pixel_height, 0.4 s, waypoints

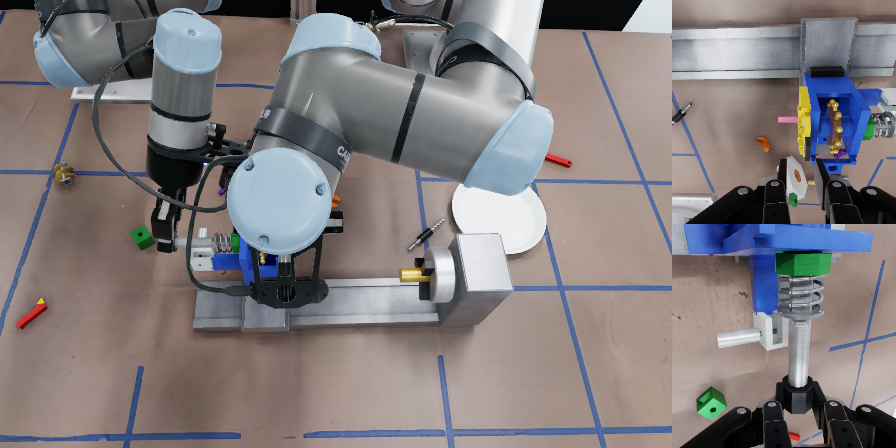R -221 655 335, -22 87 -44, 4 -44 -90, 27. L -31 574 317, -2 90 43, -100 -1 -4, 25. Camera 792, 5 87 49, 100 -5 0

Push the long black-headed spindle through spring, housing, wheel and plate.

R175240136497500500473 L309212223499506513502
